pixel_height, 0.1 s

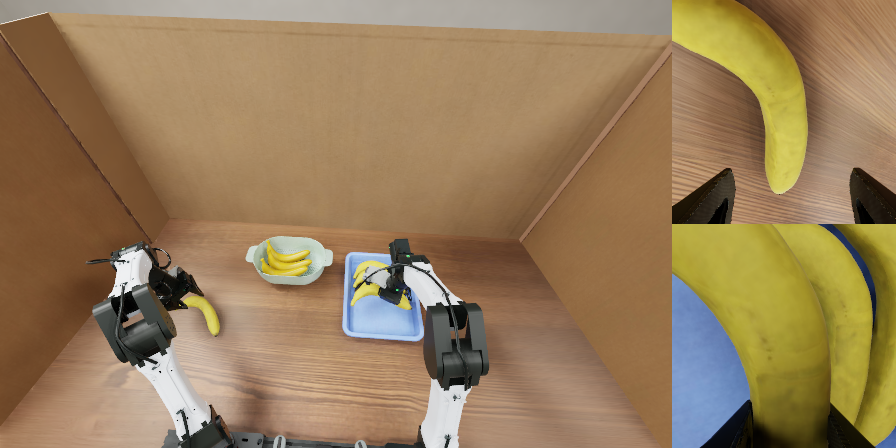R 179 819 466, -15 96 23, 39 -16 91, 31. L -440 808 428, 36 93 6, 75 -33 58, 58. Camera 901, 1 72 69, 100 -2 0

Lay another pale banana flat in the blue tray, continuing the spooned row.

R387292081501502498469 L194304081498497496501
